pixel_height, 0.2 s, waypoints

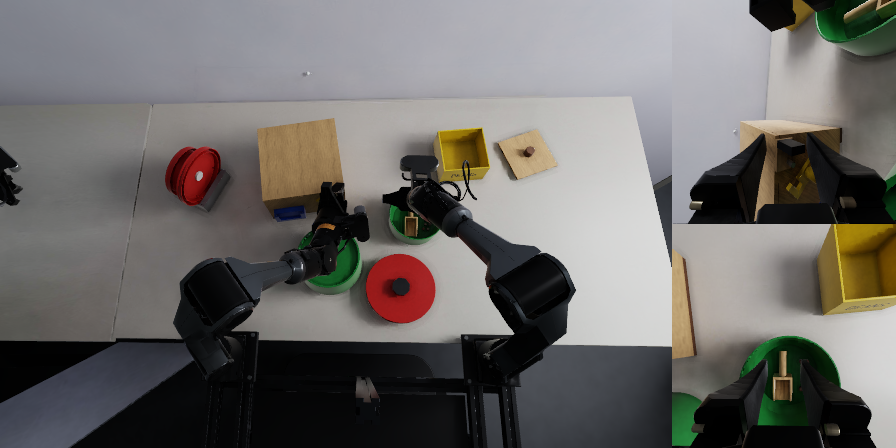R 143 934 361, 2 93 38, 100 -1 -5, 36. L -35 906 361, 26 49 83, 9 84 -53, 46. Camera 1031, -5 95 30, 100 5 0

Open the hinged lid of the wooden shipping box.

R415198097500500500501 L341191153503499489501
